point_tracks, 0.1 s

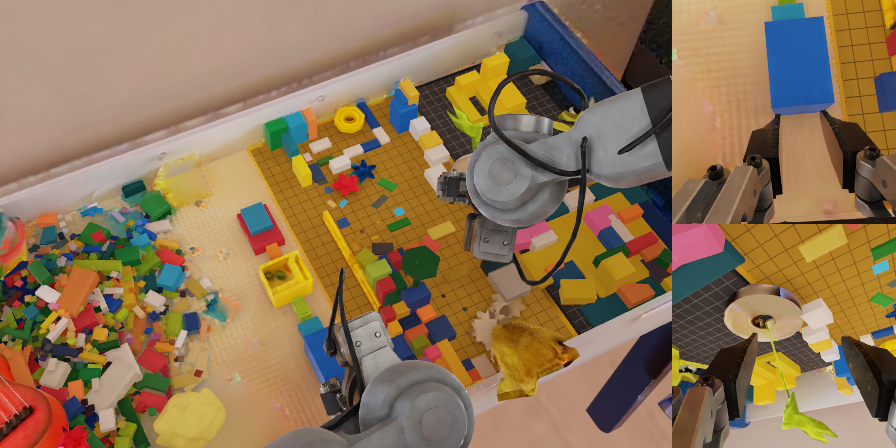R 179 -45 1050, 0 -3 100, -100 -10 0, 57. L 10 190 951, -19 12 97, 91 -35 22, 25. Camera 952, 0 -55 -83
0: (487.5, 189.6, 0.930)
1: (499.0, 193.3, 1.050)
2: (441.5, 187.6, 1.050)
10: (366.7, 390.0, 0.834)
11: (360.9, 374.4, 0.955)
12: (327.2, 388.8, 0.946)

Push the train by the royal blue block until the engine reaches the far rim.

0: (487.5, 189.7, 0.930)
1: (499.2, 193.3, 1.050)
2: (441.3, 187.6, 1.050)
10: (371.6, 394.2, 0.845)
11: (363.0, 379.7, 0.967)
12: (331.0, 394.3, 0.956)
